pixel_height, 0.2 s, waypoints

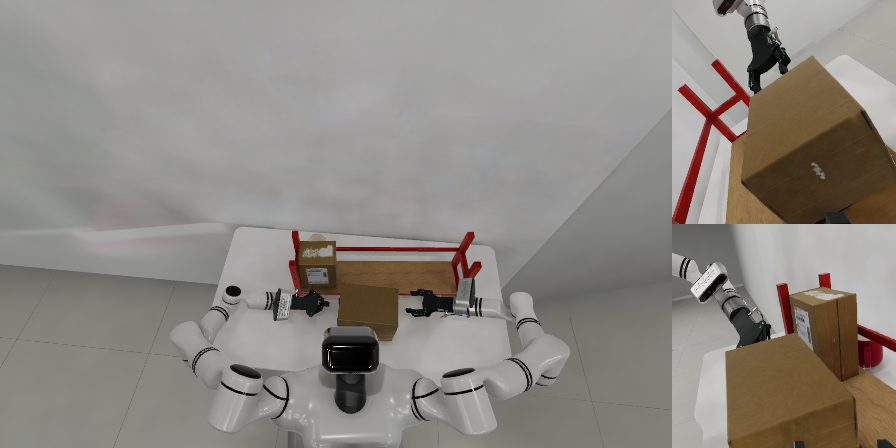R 241 1141 442, -86 45 25, 35 16 92, 62. L -47 1183 453, 89 44 12, -17 56 -81, 0. Camera 1331, -1 83 55, 100 1 0

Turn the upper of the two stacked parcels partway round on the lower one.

R411307176502487492500 L328304150500500493500
